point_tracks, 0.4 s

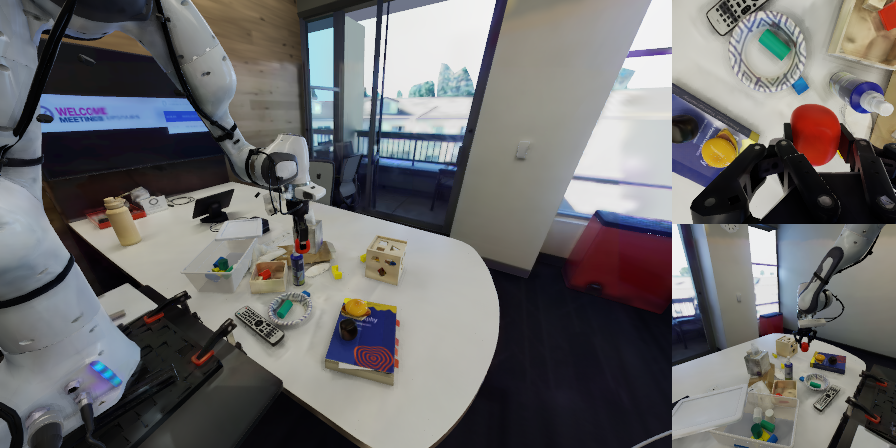R -117 65 789, 1 91 42, -32 -40 86, 45. Camera 643, -1 -90 -43
0: (298.7, 210.4, 0.739)
1: (303.5, 247.9, 0.761)
2: (299.7, 238.9, 0.817)

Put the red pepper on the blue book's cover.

0: (333.2, 219.4, 0.636)
1: (335.9, 258.5, 0.678)
2: (333.1, 253.9, 0.700)
